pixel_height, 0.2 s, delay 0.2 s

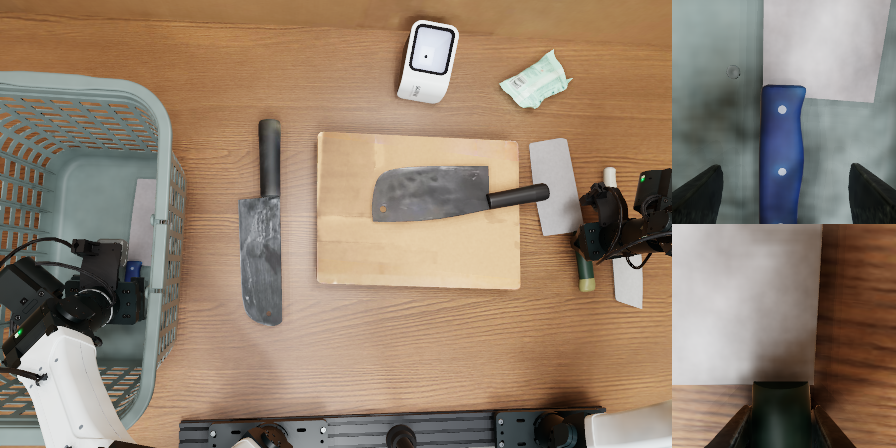R 554 835 47, 0 100 -2, 99 0 13, 27. L -285 799 -34, 4 97 23, 100 -4 -1, 59. Camera 851, 9 99 9, 100 -9 0

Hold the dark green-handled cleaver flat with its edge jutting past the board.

R605241059500500500473 L110267095515504510505
